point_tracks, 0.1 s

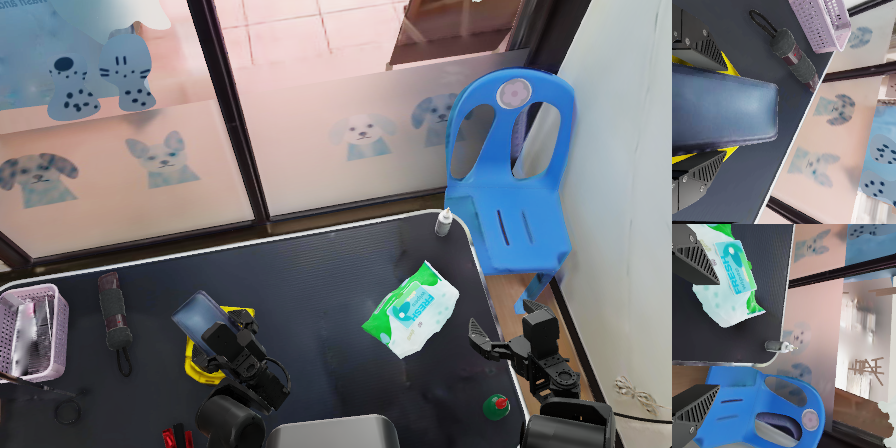R 318 171 1141, -25 -41 88, 94 -32 12, 108. L -266 232 1235, -56 -17 81, 68 -65 33, 92. Camera 1281, -2 -46 -89
0: (526.8, 344.8, 1.035)
1: (465.3, 320.0, 1.133)
2: (523.3, 298.7, 1.148)
10: (236.6, 350.1, 1.137)
11: (232.8, 312.5, 1.253)
12: (194.0, 349.5, 1.216)

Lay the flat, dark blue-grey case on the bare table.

10: (236.8, 350.0, 1.128)
11: (230.9, 314.6, 1.242)
12: (197.1, 345.9, 1.211)
